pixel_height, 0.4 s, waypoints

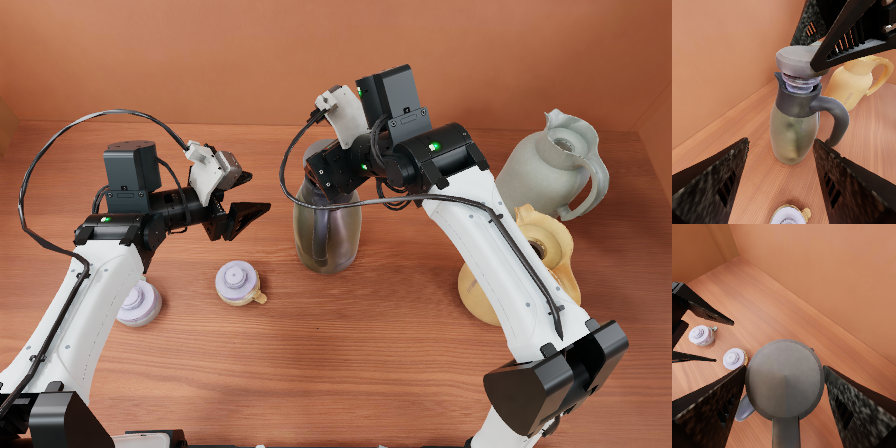R 4 527 420, -50 69 52, 73 0 69, 82. L -118 576 384, 80 37 48, 52 0 -86, 64. Camera 840, 2 87 50, 100 -2 0

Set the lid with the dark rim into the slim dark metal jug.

R330162301500500500474 L254193264500500500501
